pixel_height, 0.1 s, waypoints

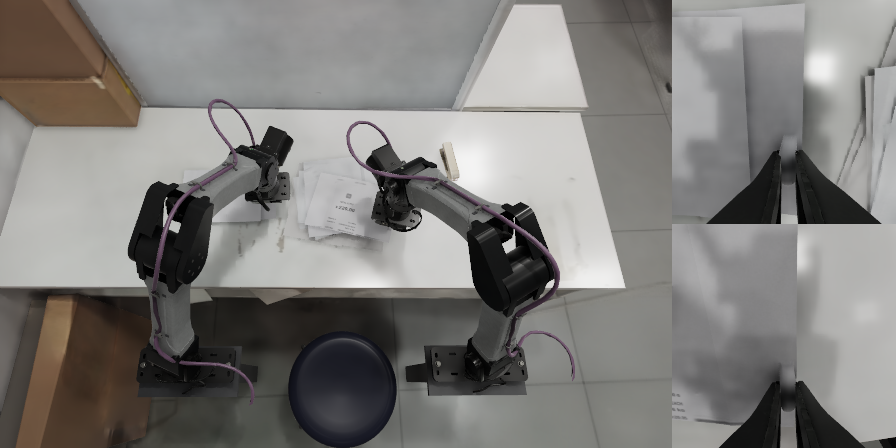R 146 895 348, 2 100 5, 97 0 -24, 9. L -148 922 429, -3 98 20, 100 2 5, 8. Camera 952, 1 93 36, 100 -1 0

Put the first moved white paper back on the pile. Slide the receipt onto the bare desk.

R392222057500500499491 L272194036502501499492
